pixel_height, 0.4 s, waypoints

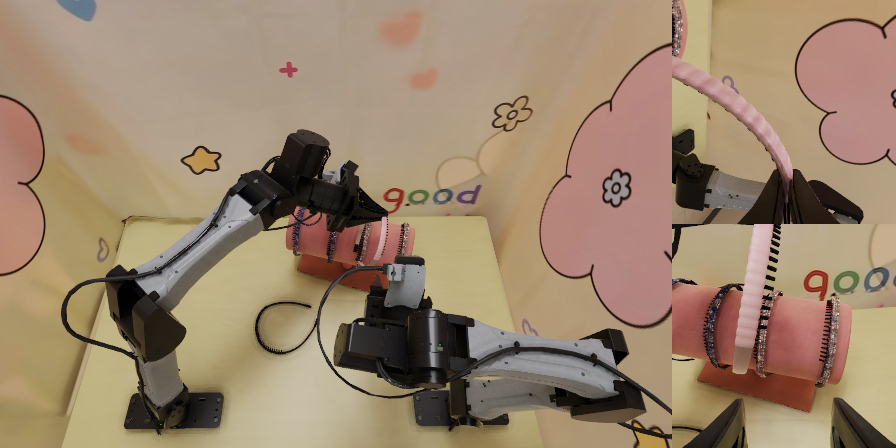R 106 610 271, -1 47 88, 100 4 -1, 42. L 91 572 392, 93 37 -5, 37 -90 21, 5. Camera 912, 1 84 54, 100 -2 0

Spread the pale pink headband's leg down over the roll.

R388276314517504503499 L390203374508505487495
